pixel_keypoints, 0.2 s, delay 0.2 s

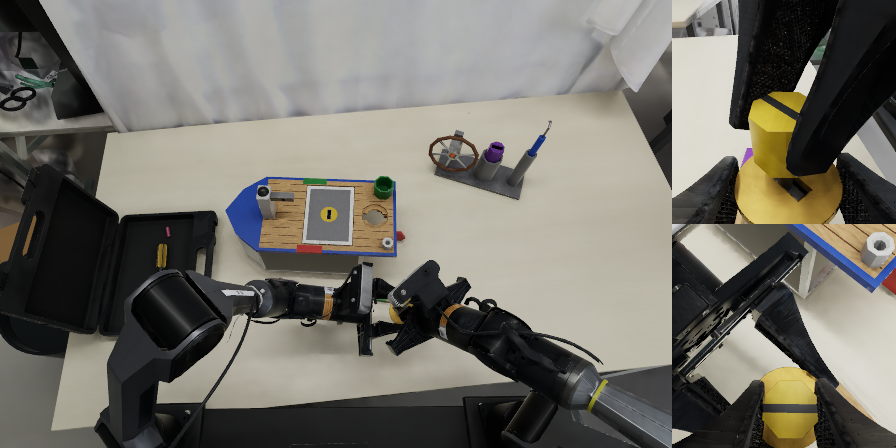R 121 139 714, -35 -1 94, 76 -58 28, 26. L 120 158 750, 97 14 22, -3 89 -45, 52. Camera 866, -1 -44 -90

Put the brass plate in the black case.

R615641474567623483576612473 L503620500567643512566617488
